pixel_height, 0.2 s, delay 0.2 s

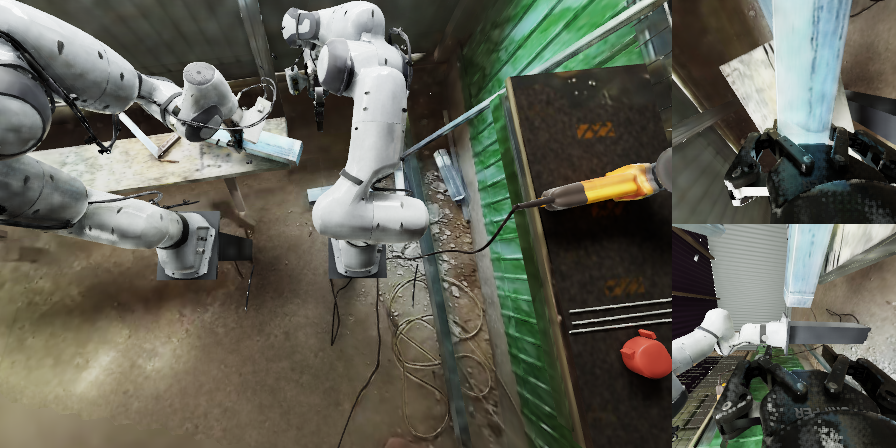R -46 888 458, 6 10 -99, -6 99 10, 88. L -306 902 414, 0 100 -1, -26 -1 -96, 77. Camera 936, 1 99 13, 100 -1 0

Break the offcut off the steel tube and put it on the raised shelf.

R319128035494507496500 L258143037501485500460
